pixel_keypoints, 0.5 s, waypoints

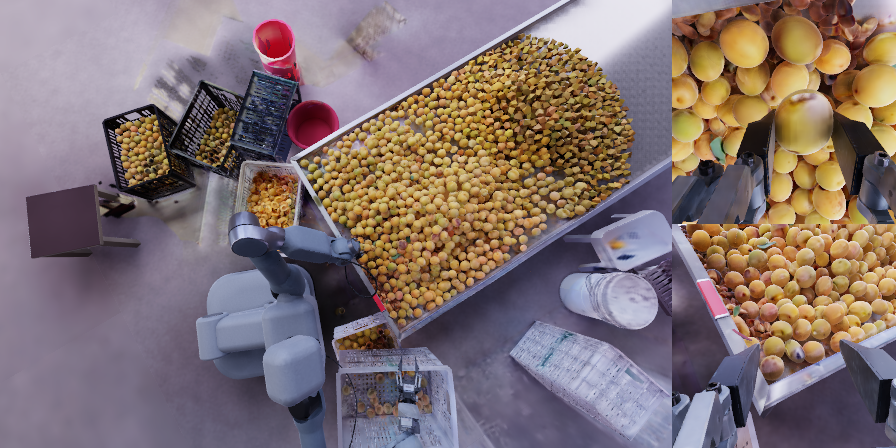R 300 558 1141, 16 -78 61, 95 -5 -31, 54. L 118 108 1287, 33 2 94, -39 -91 16, 33. Camera 1417, 1 -11 -99

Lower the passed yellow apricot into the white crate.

R561688559552643540566641541 L529548494538552487539563479
